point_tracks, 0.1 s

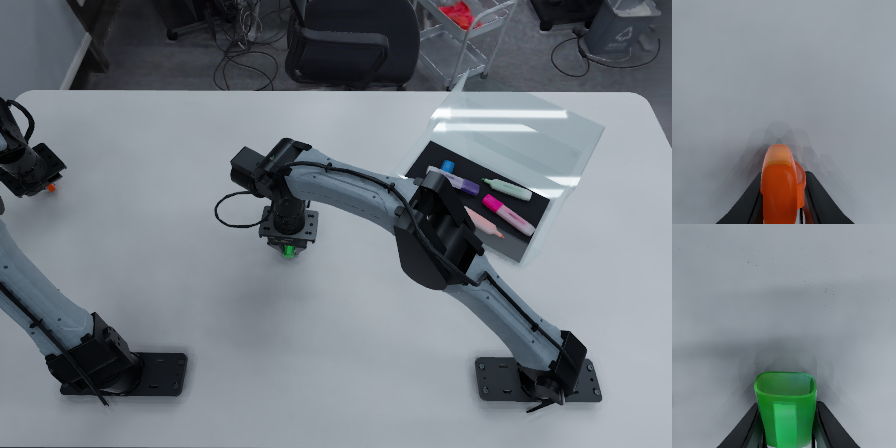R -92 48 788, -8 58 81, 99 11 2, 25. L -622 -89 850, -31 21 93, 66 -65 37, 17. Camera 733, 0 -47 -88
0: (288.9, 211.5, 0.691)
1: (278.7, 246.7, 0.788)
2: (301.2, 249.1, 0.789)
10: (23.2, 163.1, 0.739)
11: (54.7, 177.6, 0.857)
12: (38.4, 188.1, 0.843)

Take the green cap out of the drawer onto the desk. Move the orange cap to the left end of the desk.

0: (289.0, 211.6, 0.691)
1: (282.2, 247.1, 0.788)
2: (297.7, 248.7, 0.788)
10: (22.0, 161.3, 0.739)
11: (51.3, 177.1, 0.855)
12: (41.7, 183.5, 0.847)
